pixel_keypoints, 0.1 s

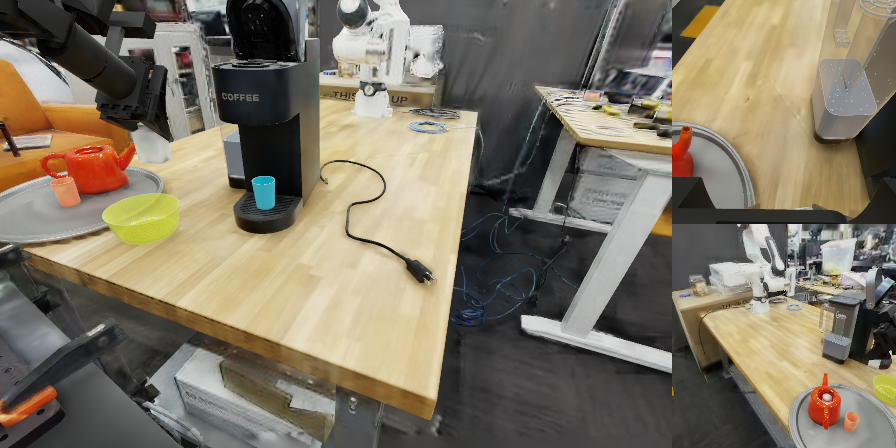R -330 -162 594, 13 15 98, 98 12 -15, 43. Camera 323, 2 -86 -51

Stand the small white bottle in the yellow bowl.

R252338460296385467325388469
